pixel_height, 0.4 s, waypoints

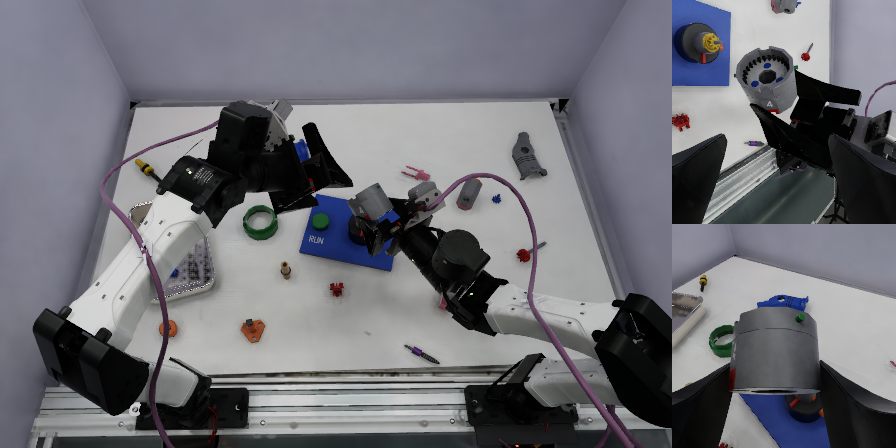R 78 753 458, -59 -3 81, 81 7 59, 68. L -12 669 449, 67 57 48, 67 -74 -5, 85. Camera 969, 0 87 50, 100 -1 0

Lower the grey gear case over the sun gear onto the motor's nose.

R359193265496490532459 L327189299500500500501
